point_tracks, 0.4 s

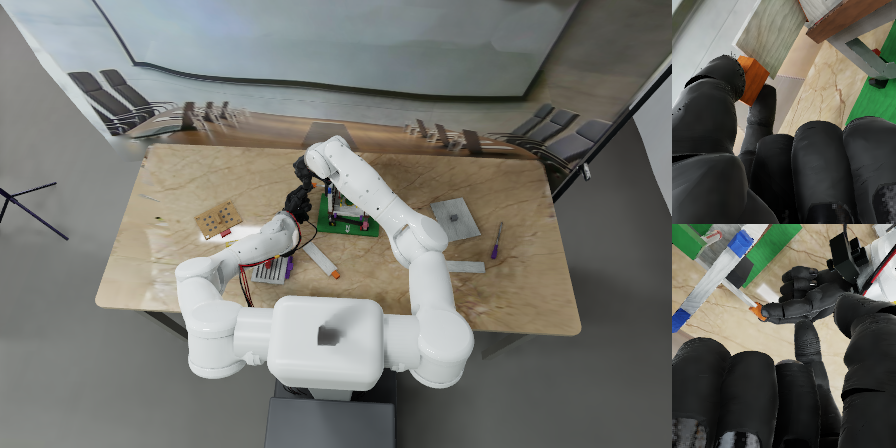R -88 -116 1250, -32 77 56, 13 62 -78, 24, tips 8 -129 187, 11 -163 188, -3 -130 114, 11 -124 105, 25 -126 96. L -86 -138 1410, 56 -81 -16, 8 -14 99, 15, tips -9 144 198, -11 156 185, -25 138 99, -4 131 97, 12 130 94. Camera 1308, -1 -47 -88
0: (319.0, 152.8, 1.183)
1: (307.0, 182.6, 1.267)
2: (308.1, 190.4, 1.233)
3: (0.008, -0.129, 0.187)
4: (0.011, -0.163, 0.188)
5: (-0.003, -0.130, 0.114)
6: (0.011, -0.124, 0.105)
7: (0.025, -0.126, 0.096)
10: (292.3, 212.4, 1.429)
11: (311.9, 184.1, 1.427)
12: (310.5, 184.6, 1.393)
13: (-0.009, 0.144, 0.198)
14: (-0.011, 0.156, 0.185)
15: (-0.025, 0.138, 0.099)
16: (-0.004, 0.131, 0.097)
17: (0.012, 0.130, 0.094)

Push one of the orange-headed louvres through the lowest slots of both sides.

0: (319.1, 152.8, 1.183)
1: (307.0, 182.4, 1.268)
2: (308.2, 190.6, 1.232)
4: (0.011, -0.162, 0.188)
7: (0.025, -0.127, 0.096)
10: (296.0, 213.0, 1.429)
11: (315.4, 184.9, 1.420)
12: (314.6, 185.2, 1.400)
13: (-0.010, 0.144, 0.198)
14: (-0.011, 0.157, 0.185)
